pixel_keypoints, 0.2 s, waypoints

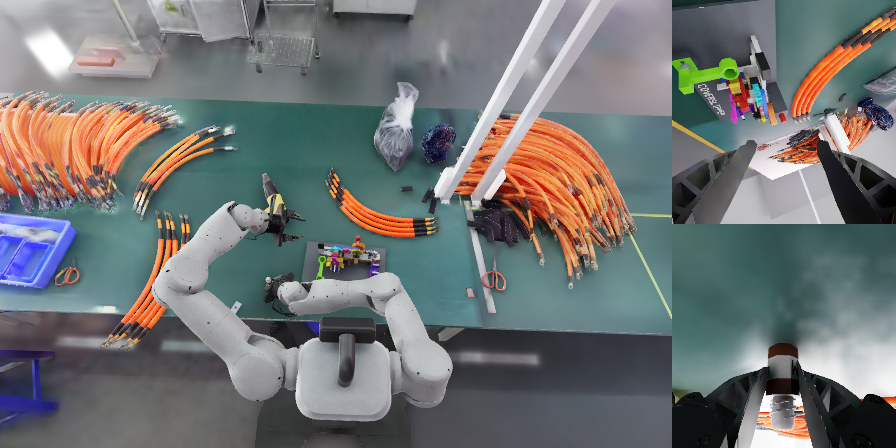R -267 238 1431, -53 -8 84, -68 64 -37, 26. L -123 18 1288, 75 15 65, 5 -98 17, 59. Camera 1395, 1 -48 -88

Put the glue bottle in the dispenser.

R446598499437584496432590502 L438500500467490501466525499
